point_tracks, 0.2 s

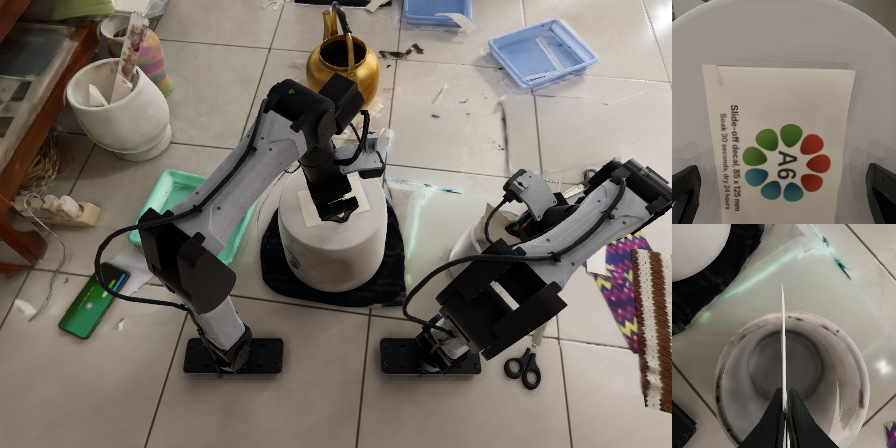R 324 8 725, -30 7 95, 74 -61 28, 4. L -4 -53 735, 19 41 89, 31 83 -45, 98. Camera 864, -2 -46 -89
0: (569.5, 223.7, 0.611)
1: (508.9, 232.5, 0.722)
2: (516.9, 224.6, 0.729)
10: (318.7, 159.5, 0.628)
11: (344.1, 221.7, 0.709)
12: (324.3, 170.8, 0.762)

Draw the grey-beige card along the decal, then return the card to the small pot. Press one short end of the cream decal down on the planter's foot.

0: (579.6, 216.2, 0.568)
1: (516.6, 216.1, 0.682)
2: (524.5, 208.7, 0.686)
10: (300.5, 152.7, 0.602)
11: (337.5, 213.6, 0.682)
12: (319.6, 162.3, 0.733)
